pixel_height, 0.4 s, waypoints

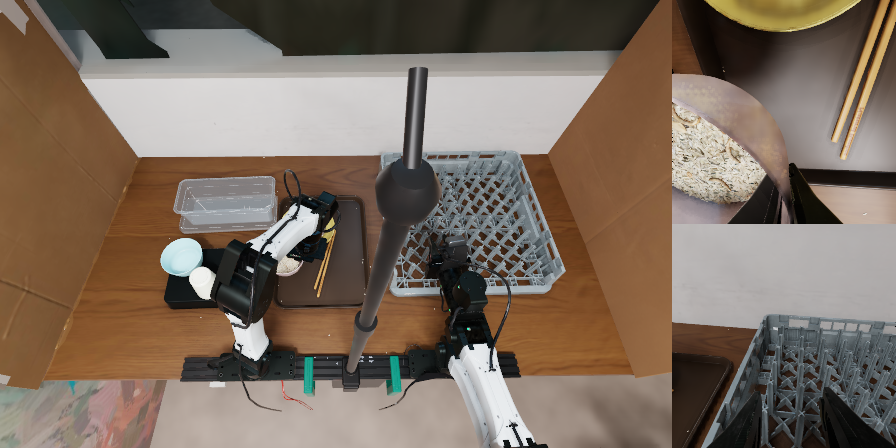R 261 775 413, -13 7 99, 99 -6 13, 33. L -95 891 412, -19 98 -2, 98 19 -11, 4. Camera 1006, 0 86 51, 100 0 0

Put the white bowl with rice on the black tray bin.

R438240231500500500501 L259254123503497499496
